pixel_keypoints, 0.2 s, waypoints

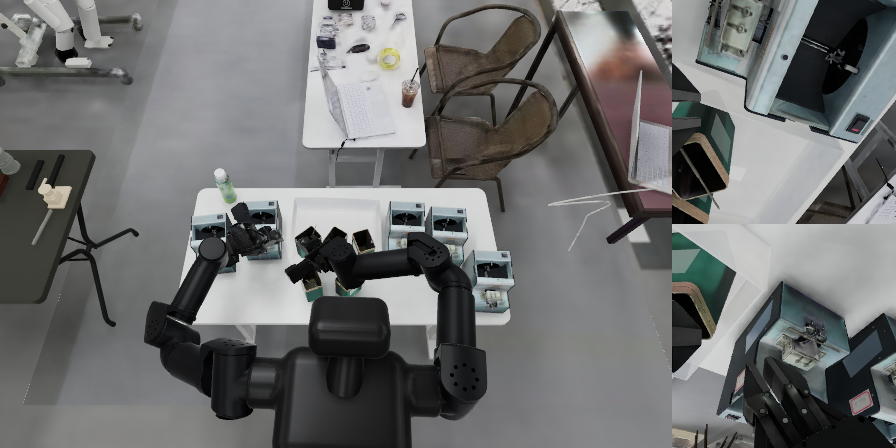R -119 64 1401, -48 -20 85, -42 -80 -43, 0. L -203 53 1412, 38 4 93, 80 -52 -31, 13. Camera 1426, -1 -48 -88

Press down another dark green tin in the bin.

R481541501467531501465524500 L432511497456512494446516498
